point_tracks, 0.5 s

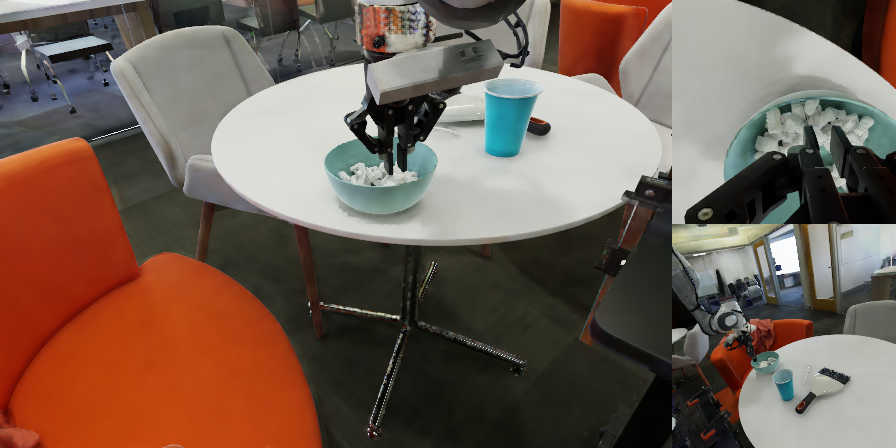R 83 -85 604, 10 73 67, -95 26 -15, 16. Camera 372, -7 -81 -58
0: (394.9, 80.3, 0.523)
1: (407.6, 159.7, 0.606)
2: (383.2, 165.9, 0.601)

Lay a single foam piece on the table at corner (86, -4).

0: (398.4, 114.9, 0.542)
1: (409.9, 185.1, 0.628)
2: (386.3, 192.2, 0.622)
